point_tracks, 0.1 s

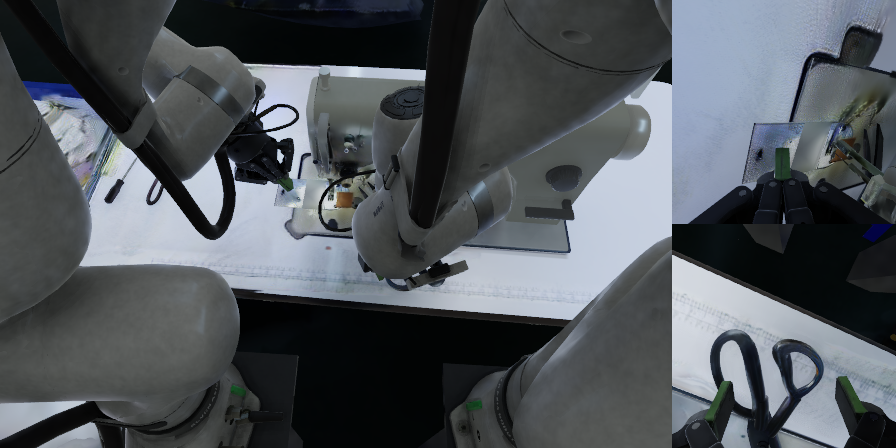R 115 70 770, 10 59 80, -93 33 -13, 88. L -92 -78 860, 48 47 74, 87 -39 -31, 0. Camera 723, -3 -51 -86
0: (406.1, 223.1, 0.674)
1: (433.9, 254.6, 0.777)
2: (374.7, 276.9, 0.763)
10: (246.9, 144.2, 0.771)
11: (291.3, 180.3, 0.857)
12: (282.4, 184.7, 0.863)

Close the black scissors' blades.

0: (406.3, 226.3, 0.680)
1: (433.8, 257.5, 0.783)
2: (375.1, 279.1, 0.769)
10: (246.8, 144.2, 0.771)
11: (291.2, 180.3, 0.857)
12: (282.3, 184.7, 0.863)
